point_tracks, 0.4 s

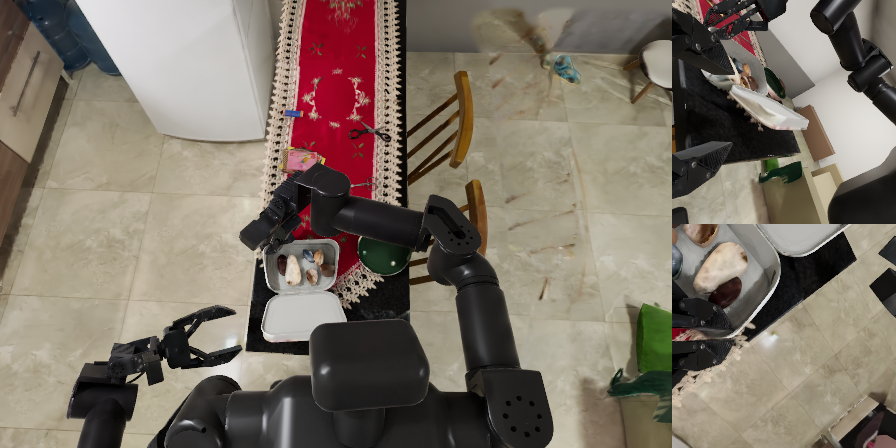R -173 60 1117, -33 50 80, -75 -65 10, 9. L -223 242 1007, 91 -17 37, 14 98 12, 80. Camera 1104, 2 -38 -93
0: (278.7, 223.6, 1.022)
1: (272.1, 251.2, 1.116)
2: (263.7, 243.7, 1.119)
10: (184.2, 343.8, 0.963)
11: (242.2, 350.1, 1.013)
12: (235.1, 308.7, 1.001)

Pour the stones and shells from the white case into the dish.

0: (278.5, 218.1, 0.998)
1: (270.2, 245.4, 1.093)
2: (264.4, 240.1, 1.095)
10: (184.2, 343.8, 0.963)
11: (242.2, 350.2, 1.013)
12: (235.1, 308.6, 1.001)
